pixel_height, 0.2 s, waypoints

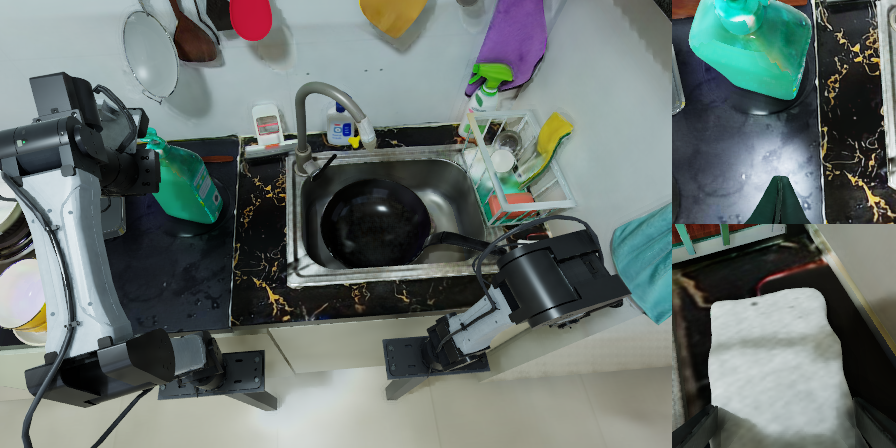R 458 836 348, 21 63 75, 97 -1 -26, 62. L -323 530 383, -5 88 48, 100 2 6, 0. Camera 1021, -1 87 49, 100 1 0

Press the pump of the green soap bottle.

R538270184498503499460 L146180491
